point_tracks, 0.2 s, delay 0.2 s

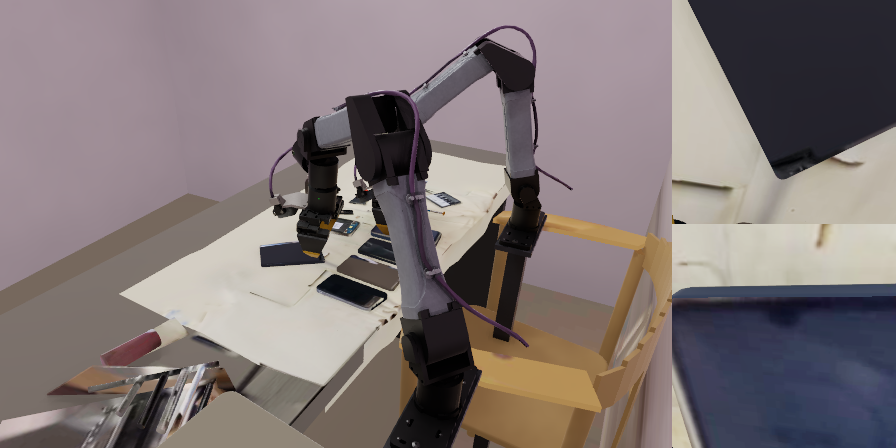R 138 3 1224, -3 96 26, 48 -21 85, 88. L -35 35 1095, -6 83 55, 24 -52 82, 79. Camera 600, 0 -88 -47
0: (398.1, 174.8, 1.192)
1: (385.5, 230.5, 1.178)
2: (403.3, 220.6, 1.270)
10: (322.4, 191.0, 1.029)
11: (325.6, 228.2, 1.135)
12: (312.8, 254.1, 1.054)

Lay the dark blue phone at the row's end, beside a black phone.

0: (404.5, 175.0, 1.192)
1: (398.0, 231.2, 1.169)
2: (414.8, 222.1, 1.260)
10: (293.3, 186.2, 1.044)
11: (291.6, 224.4, 1.148)
12: (287.3, 249.5, 1.063)
